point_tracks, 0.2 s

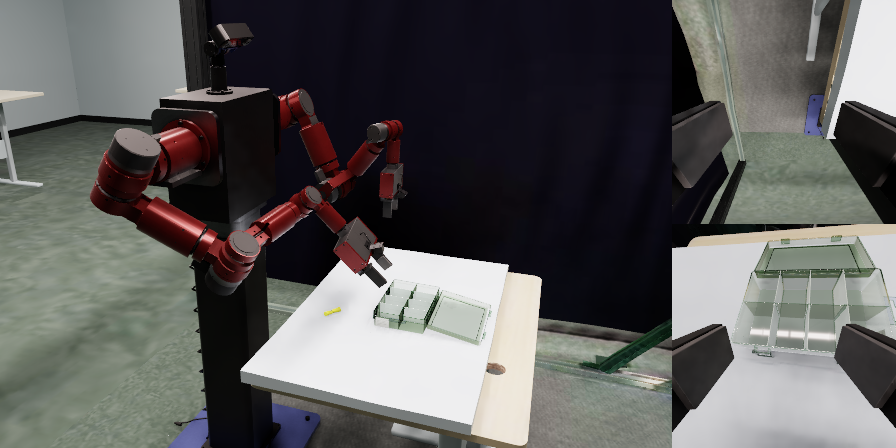R 123 128 1554, 68 72 17, -24 43 -87, 78. L 185 -49 2006, -2 94 34, -32 32 -89, 78. Camera 748, 0 -94 -34
0: (352.3, 240.1, 1.533)
1: (385.9, 263.4, 1.597)
2: (379.7, 282.1, 1.512)
10: (392.0, 175.4, 1.965)
11: (386.8, 213.9, 1.962)
12: (393.6, 205.4, 2.049)

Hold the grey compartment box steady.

0: (357.5, 235.8, 1.519)
1: (392.6, 262.2, 1.570)
2: (384.2, 278.2, 1.483)
